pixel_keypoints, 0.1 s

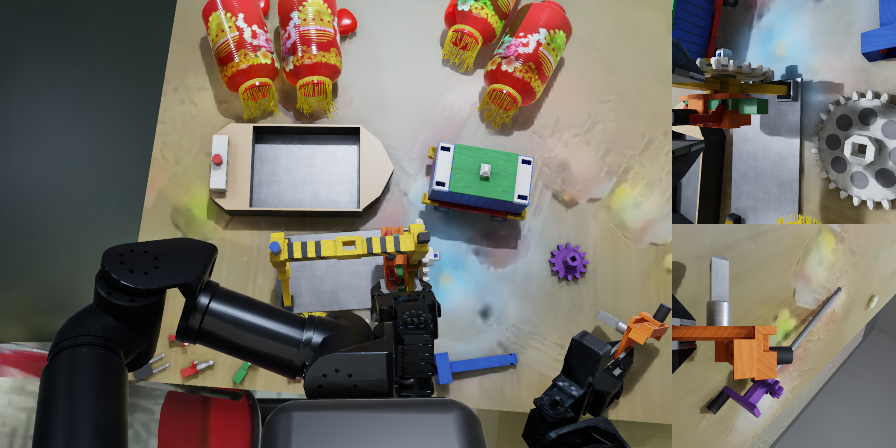R 459 210 1087, 74 -38 55, 67 46 -59, 10. L 95 97 1005, -1 -29 96, -100 7 2, 45. Camera 1162, 0 -24 -97

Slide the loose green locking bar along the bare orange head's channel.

R746750487780687485791698490 L572648500540599500586595500
